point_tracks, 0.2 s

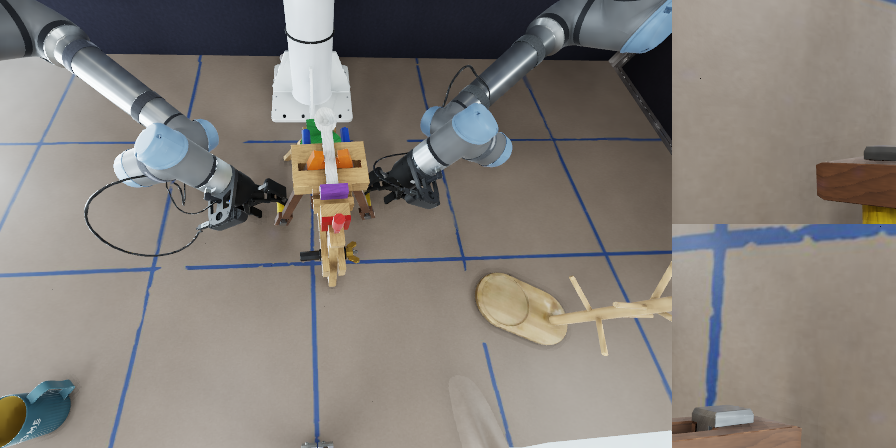R -159 -37 729, 47 31 82, -87 28 39, 87. L 97 -69 754, -56 40 73, -82 -15 -55, 88. Camera 703, 5 -41 -91
0: (239.9, 190.8, 0.630)
1: (291.6, 203.2, 0.708)
2: (258.9, 215.8, 0.750)
10: (405.2, 175.1, 0.667)
11: (356.5, 194.3, 0.725)
12: (386.8, 202.3, 0.784)

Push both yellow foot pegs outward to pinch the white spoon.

0: (238.3, 190.7, 0.627)
1: (290.0, 203.5, 0.706)
2: (256.8, 216.0, 0.747)
10: (407.6, 175.0, 0.667)
11: (358.9, 194.3, 0.726)
12: (389.1, 202.2, 0.784)
